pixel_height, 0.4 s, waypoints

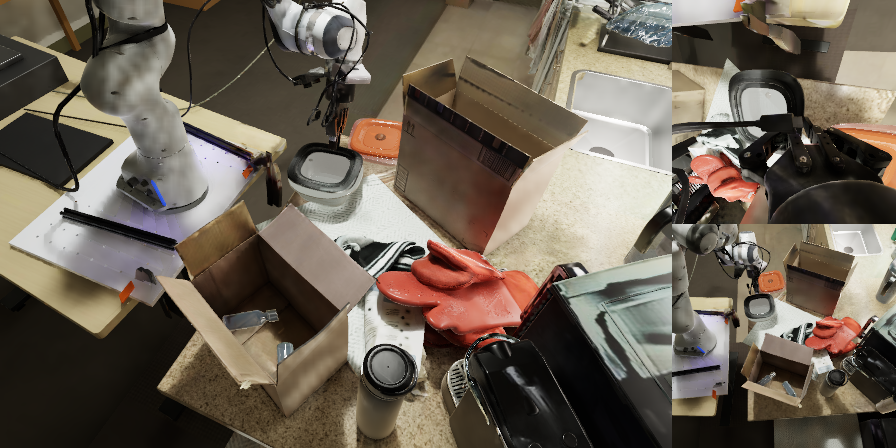R -5 744 894, -12 93 -35, 29 37 88, 22. Camera 845, 0 77 64, 100 0 0

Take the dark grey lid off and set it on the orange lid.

R334125154490491501478
